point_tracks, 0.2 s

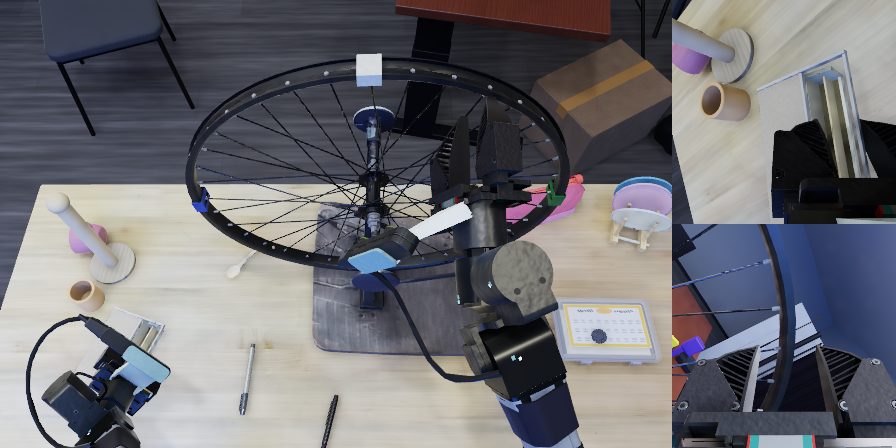R 153 -121 621, -2 -98 19, 32 -19 -93, 56. L -382 252 1067, 1 -40 92, 74 62 27, 41. Camera 1117, -3 -48 -88
0: (479.2, 220.6, 0.597)
1: (453.7, 128.5, 0.656)
2: (490.8, 103.3, 0.585)
10: (116.1, 396.3, 0.957)
11: (152.1, 362.5, 1.075)
12: (126.1, 345.0, 1.058)

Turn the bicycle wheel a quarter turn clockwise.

0: (479.2, 220.5, 0.598)
1: (453.8, 128.5, 0.656)
2: (490.8, 103.3, 0.586)
10: (116.3, 409.8, 0.933)
11: (154.7, 371.9, 1.049)
12: (129.0, 353.4, 1.032)
